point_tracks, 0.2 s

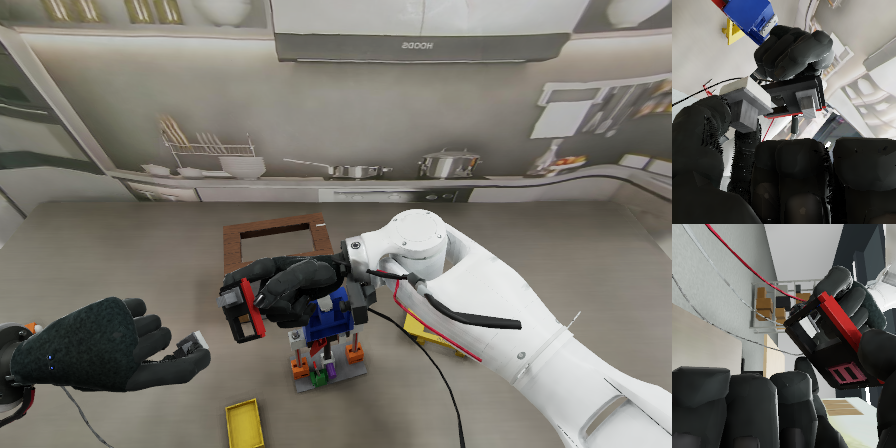R -104 103 458, -50 18 -84, 78 -32 -54, 39, tips -26 -123 181, -23 -177 181, -15 -132 119, 0 -126 108, 13 -127 98. L -161 152 420, 60 49 63, 76 -60 -24, 13, tips -5 145 185, -6 166 179, -9 142 118, 2 139 106, 16 129 87. Camera 694, 1 -72 -69
0: (306.3, 279.7, 0.559)
1: (233.1, 315.5, 0.474)
2: (265.8, 305.4, 0.442)
3: (-0.026, -0.123, 0.181)
4: (-0.023, -0.177, 0.181)
5: (-0.015, -0.132, 0.119)
6: (0.000, -0.126, 0.108)
7: (0.013, -0.127, 0.098)
10: (76.1, 328.3, 0.344)
11: (198.9, 355.6, 0.416)
12: (178.6, 371.3, 0.424)
13: (-0.005, 0.145, 0.185)
14: (-0.006, 0.166, 0.179)
15: (-0.009, 0.142, 0.118)
16: (0.002, 0.139, 0.106)
17: (0.016, 0.129, 0.087)

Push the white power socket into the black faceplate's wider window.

0: (306.3, 279.6, 0.559)
1: (234.7, 315.0, 0.472)
2: (263.9, 306.1, 0.443)
3: (-0.027, -0.123, 0.181)
10: (82.8, 323.1, 0.338)
11: (203.5, 355.2, 0.410)
12: (187.7, 365.9, 0.417)
14: (-0.006, 0.167, 0.179)
